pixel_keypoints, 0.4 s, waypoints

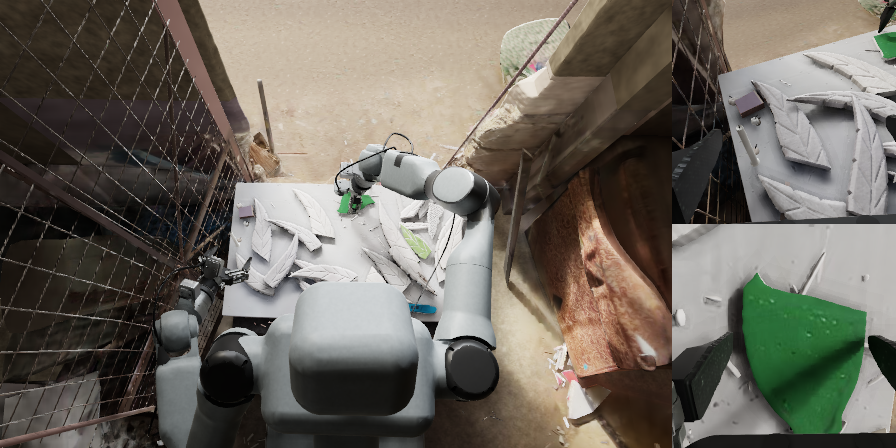R 45 -75 1465, -19 31 93, 0 -95 32, 88. L -287 79 1211, 27 -55 79, 95 28 -12, 100. Camera 1389, -1 -31 -95

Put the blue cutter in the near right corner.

R529452452520493457520452455
